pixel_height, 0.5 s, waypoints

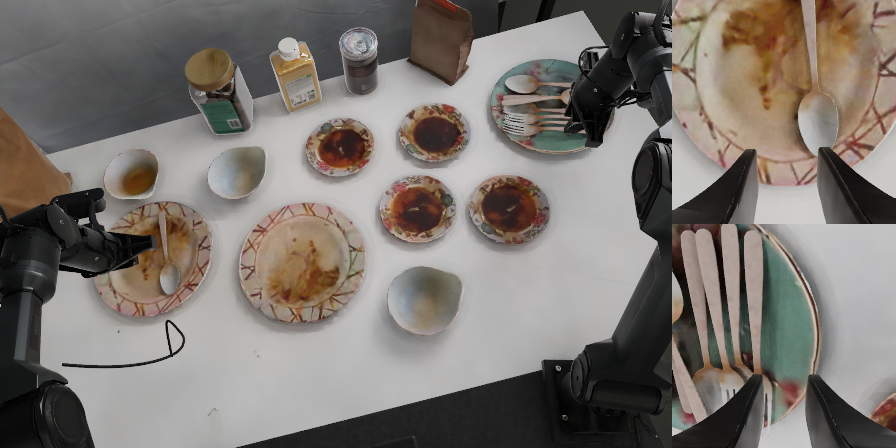R 321 744 530, -10 98 15, -13 14 -98, 23. L -437 704 292, -7 97 22, 98 3 18, 29. Camera 838, -11 90 43, 99 12 0

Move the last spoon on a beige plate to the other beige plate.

R576133106496500500501 L150235090487490493501
